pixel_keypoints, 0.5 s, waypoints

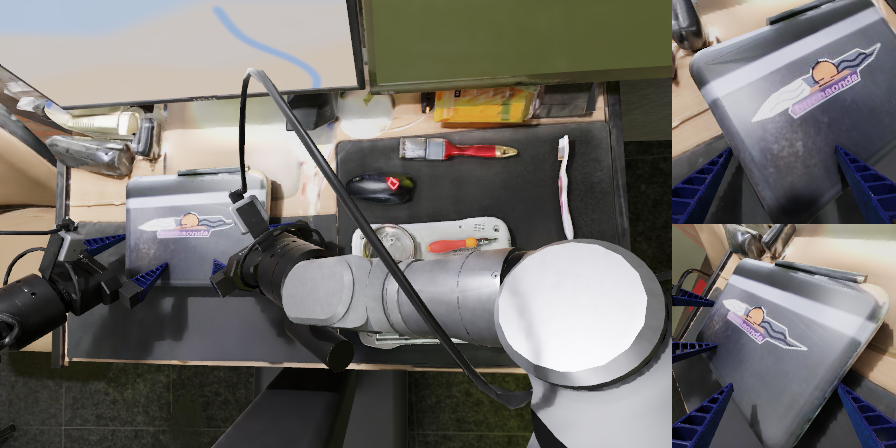R -154 34 664, -59 -22 78, 75 -51 42, 103. L -347 49 707, 51 -43 74, 83 47 -30, 103. Camera 710, -14 -7 -99

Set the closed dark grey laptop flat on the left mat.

R412595495348594491408531493 L224621494318589489272536493
